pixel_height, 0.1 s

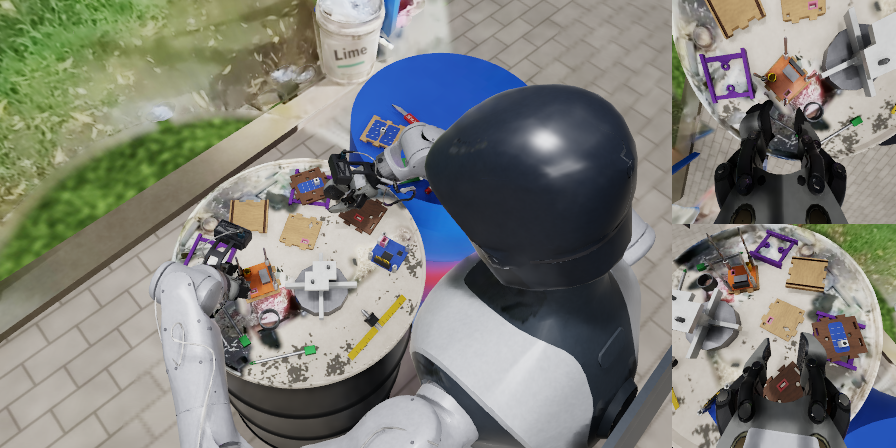R -8 1100 723, -80 56 -20, -22 4 98, 38. L -199 1077 510, 19 86 48, 92 2 -40, 27. Camera 1192, 0 86 52, 100 0 0

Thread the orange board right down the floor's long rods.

R307221075499485511490 L241291074498501499499
